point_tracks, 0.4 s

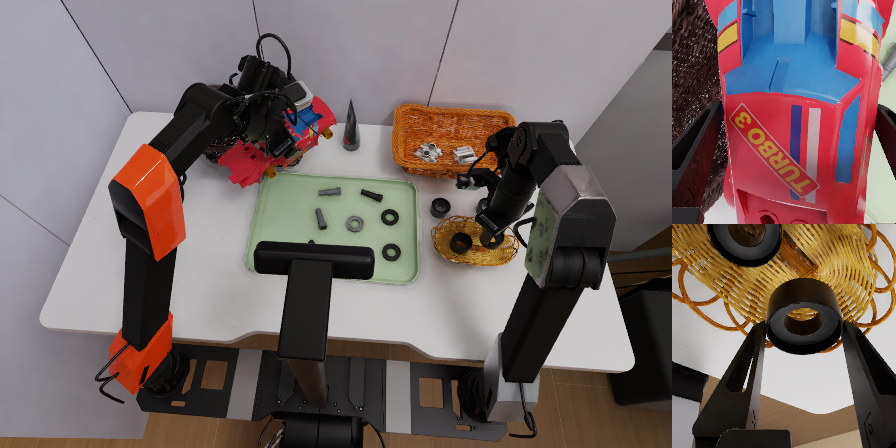R 324 21 804, 7 58 81, 81 -51 29, 44. L -103 -186 801, 27 -10 96, 59 80 -8, 90. Camera 799, 1 -49 -87
0: (511.7, 196.8, 0.706)
1: (483.5, 242.4, 0.794)
2: (505.3, 226.1, 0.813)
10: (258.6, 124.5, 0.686)
11: (301.3, 154.3, 0.796)
12: (269.9, 111.9, 0.806)

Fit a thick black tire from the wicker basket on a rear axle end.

0: (493.4, 196.7, 0.692)
1: (463.7, 233.0, 0.794)
2: (481.1, 219.8, 0.806)
10: (258.5, 124.6, 0.686)
11: (295.4, 146.5, 0.798)
12: (275.6, 119.7, 0.804)
